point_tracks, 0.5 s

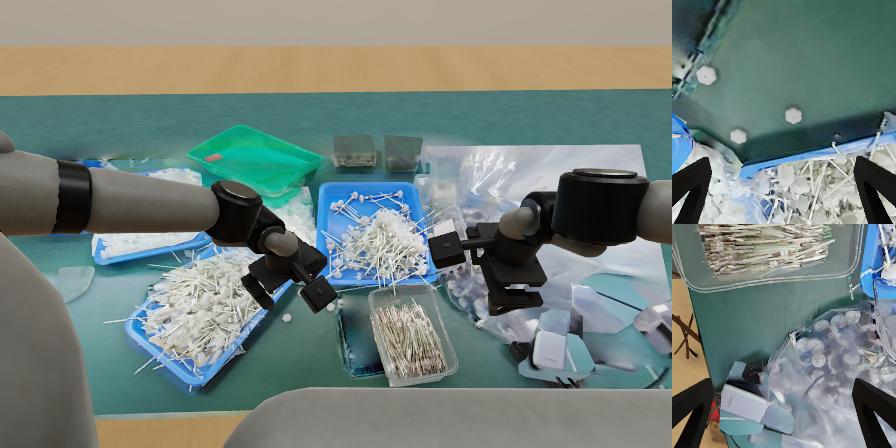R 239 95 524, 0 66 75, -1 -75 66, 89. L -86 125 610, 0 71 71, -73 48 -48, 90. Base. Camera 621, 0 -70 -72
0: (518.7, 236.0, 0.434)
1: (498.5, 316.5, 0.488)
2: (477.2, 256.3, 0.560)
10: (281.9, 249.1, 0.525)
11: (264.6, 310.0, 0.584)
12: (312.3, 275.3, 0.637)
base: (0.000, 0.000, 0.000)

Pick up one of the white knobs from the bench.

0: (510.9, 238.6, 0.436)
1: (485.2, 296.2, 0.515)
2: (475.2, 277.2, 0.537)
10: (279.6, 260.4, 0.546)
11: (276.6, 307.5, 0.620)
12: (298.0, 291.3, 0.644)
